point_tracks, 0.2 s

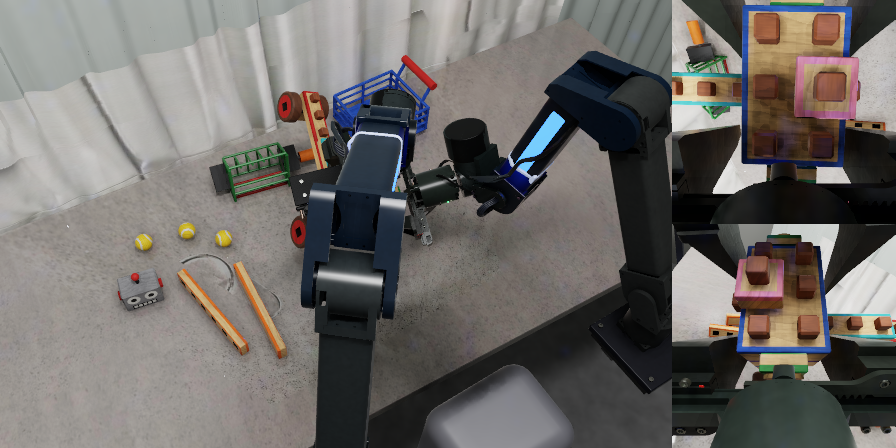R 50 -28 1064, -96 27 10, -24 -94 26, 63. L 4 -34 1024, -35 29 89, 24 95 -22, 77. Camera 1037, -1 -59 -81
0: (440.5, 185.3, 1.053)
1: (373.8, 231.0, 1.054)
2: (360.6, 182.4, 1.075)
10: (369.6, 173.2, 0.918)
11: (346.2, 231.8, 1.014)
12: (330.9, 172.1, 1.035)

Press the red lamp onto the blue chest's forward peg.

0: (440.4, 184.3, 1.050)
1: (370.1, 217.3, 1.056)
2: (363.5, 192.4, 1.067)
10: (369.6, 174.4, 0.919)
11: (346.7, 234.3, 1.013)
12: (331.6, 174.7, 1.037)
